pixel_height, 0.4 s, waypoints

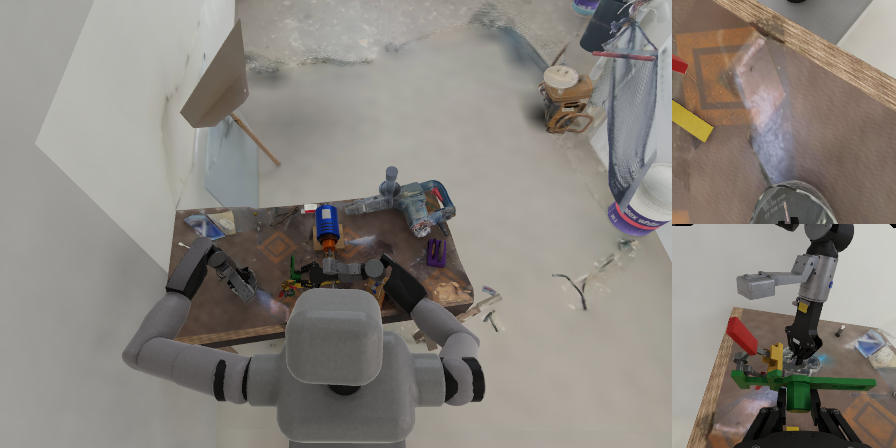R -154 1129 482, -98 21 1, -3 -17 98, 22. L -358 1245 509, 18 98 2, -75 15 -65, 4. Camera 1292, -2 85 52, 100 3 0

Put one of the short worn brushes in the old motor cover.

R298277163500500500478 L247285033499500500513
